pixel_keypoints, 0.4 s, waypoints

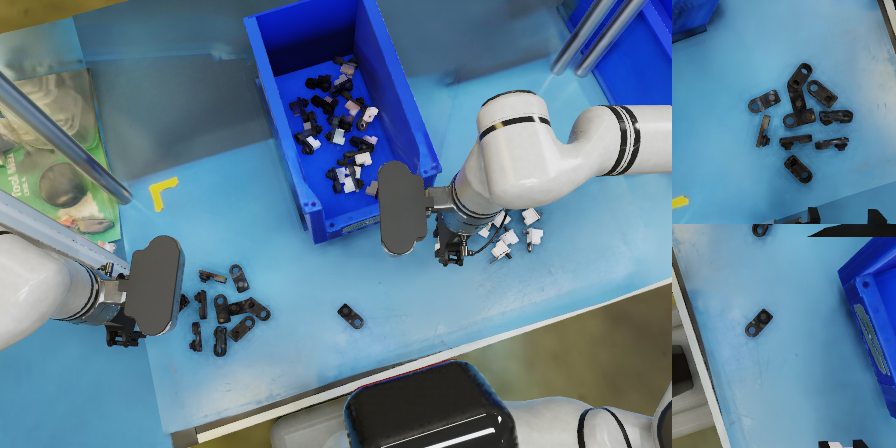R 146 25 772, -1 28 96, -2 -96 28, 22. L -262 121 749, 0 27 96, -5 96 -27, 44. Camera 908, 0 -27 -96

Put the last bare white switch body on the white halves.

R685440626658490613661471604 L269617500301674499308597501
